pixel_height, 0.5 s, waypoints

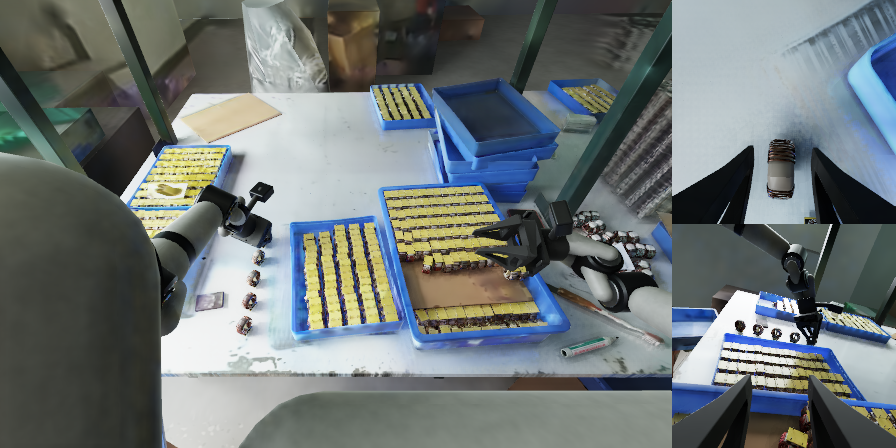R 252 445 394, -100 0 6, 6 -25 97, 35. L -193 612 568, 23 87 44, 88 0 -47, 37. Base. Camera 643, -1 71 71, 100 1 0

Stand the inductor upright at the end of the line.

R481242199500500500501 L257213113501500498501 B500500500
